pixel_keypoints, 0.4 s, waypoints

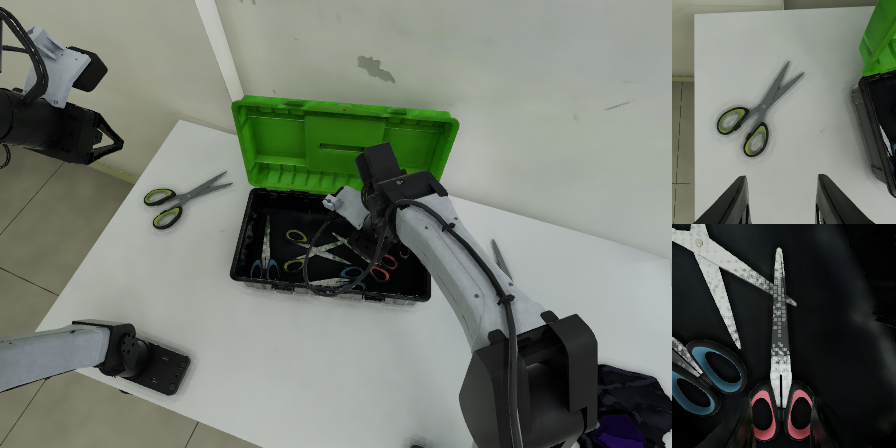R 60 34 678, -15 29 95, 59 -74 32, 30. L -329 -121 497, 15 -6 99, 94 31 -13, 33. Camera 718, 0 -42 -91

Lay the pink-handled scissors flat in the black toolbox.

R546516576524552564535527561 L181341500286381500252364500
